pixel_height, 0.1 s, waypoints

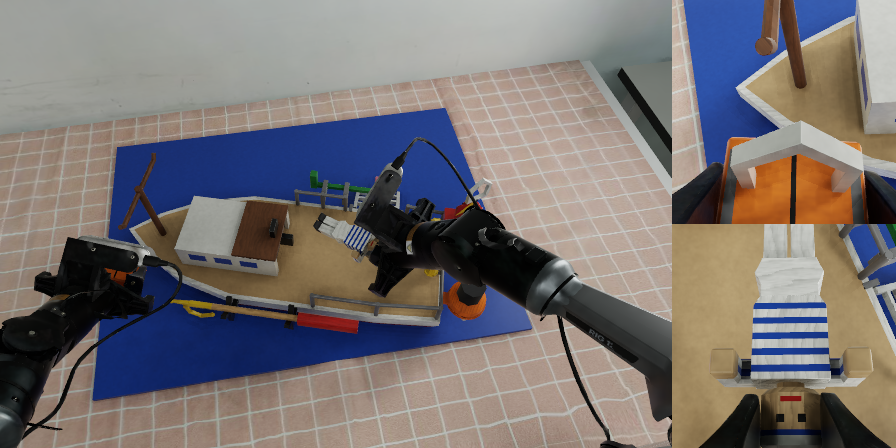R 64 629 357, -33 84 44, 50 -24 83, 24. L -308 627 317, 1 66 75, 97 17 -17, 53. Camera 779, 0 84 54, 100 0 0

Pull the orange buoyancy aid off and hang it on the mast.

R379248149500500500476 L119260152501498480460
